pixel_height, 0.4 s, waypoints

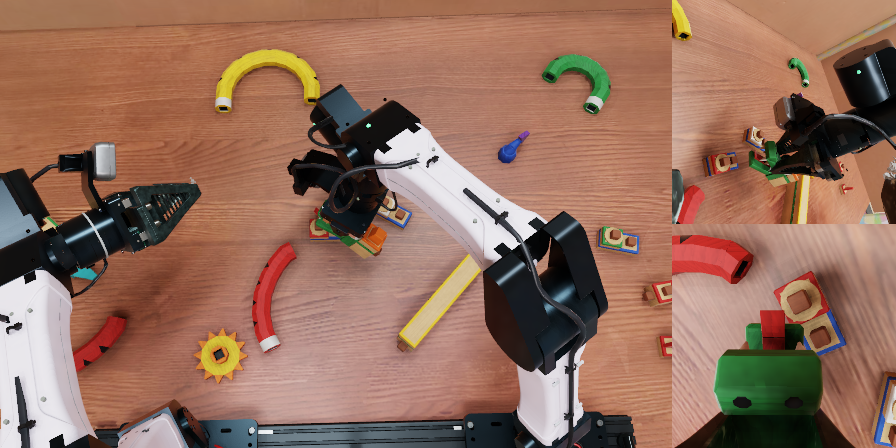R 1 797 290, -23 97 -10, 45 19 87, 29. L -205 651 274, 76 30 58, 53 -80 -28, 91. Camera 908, -1 94 34, 100 1 0

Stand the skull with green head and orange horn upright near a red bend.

R344247098510458485471 L180198256500501496500
